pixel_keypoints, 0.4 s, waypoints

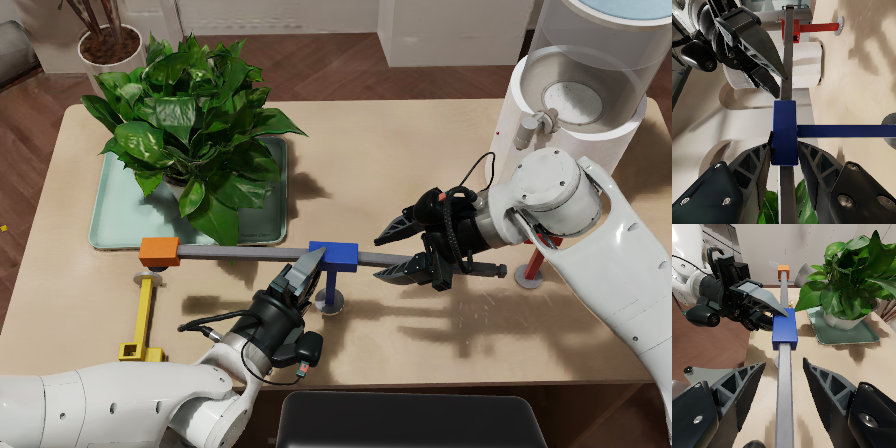R 71 47 907, -78 33 54, 3 -83 56, 45. L -27 49 909, 54 -69 48, -5 55 84, 26. Camera 965, 0 -56 -83

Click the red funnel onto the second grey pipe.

R667506458582568466586502467 L430651500480557488481547512
